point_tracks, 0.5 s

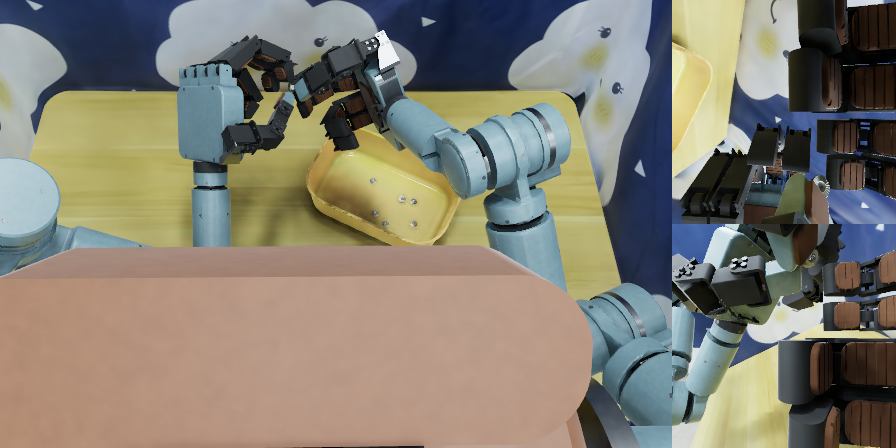R -51 -167 720, -95 30 -5, 10 14 -99, 20, tips -72 -79 103, -72 -107 109, -50 -119 108, -14 -81 62, 5 -92 53. L -59 -180 712, 80 -17 57, -25 -97 7, 8, tips -68 84 97, -69 107 104, -42 105 95, -12 82 61, 8 92 53. Camera 846, 1 -44 -90
0: (384.9, 67.4, 0.725)
1: (295.9, 95.5, 0.739)
2: (296.7, 92.8, 0.700)
3: (-0.072, -0.079, 0.103)
4: (-0.072, -0.107, 0.109)
5: (-0.050, -0.119, 0.108)
6: (-0.014, -0.081, 0.062)
7: (0.005, -0.092, 0.053)
10: (200.4, 84.3, 0.643)
11: (286.6, 71.7, 0.713)
12: (292.0, 92.7, 0.711)
13: (-0.068, 0.084, 0.097)
14: (-0.069, 0.107, 0.104)
15: (-0.042, 0.105, 0.095)
16: (-0.012, 0.082, 0.061)
17: (0.008, 0.092, 0.053)

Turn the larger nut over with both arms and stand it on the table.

0: (383.9, 67.8, 0.725)
1: (294.9, 96.0, 0.740)
2: (295.7, 93.5, 0.698)
3: (-0.072, -0.079, 0.102)
4: (-0.072, -0.106, 0.108)
5: (-0.050, -0.118, 0.107)
10: (200.3, 84.3, 0.643)
11: (286.7, 72.3, 0.713)
12: (291.7, 92.0, 0.711)
